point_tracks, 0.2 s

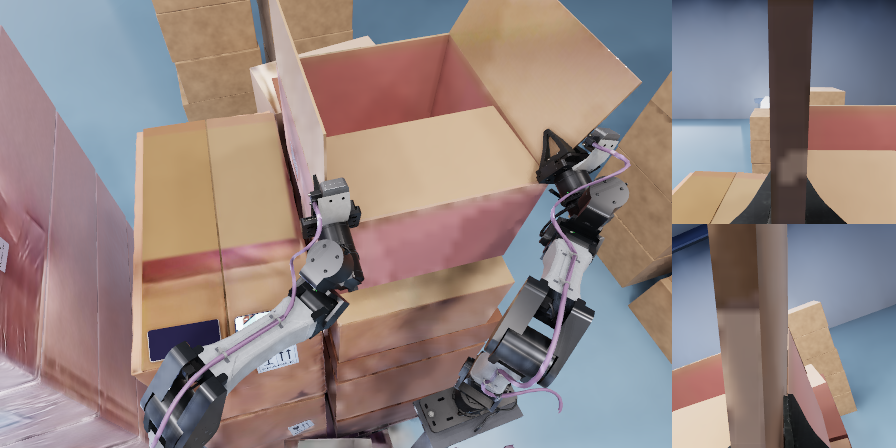R 414 -169 858, -22 -90 37, 89 -3 45, 4. L -31 -75 791, -26 -90 35, 96 -22 14, 4. Camera 1024, 0 -57 -82
0: (576.7, 190.4, 0.813)
1: (546.2, 135.8, 0.853)
2: (554.6, 136.6, 0.863)
10: (336.3, 243.7, 0.749)
11: (325.2, 180.6, 0.793)
12: (312.3, 183.4, 0.790)

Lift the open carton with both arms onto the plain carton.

0: (593.4, 195.5, 0.815)
1: (575.0, 135.6, 0.844)
2: (582.7, 136.7, 0.851)
10: (351.7, 253.2, 0.780)
11: (346.8, 191.0, 0.823)
12: (336.2, 192.0, 0.820)
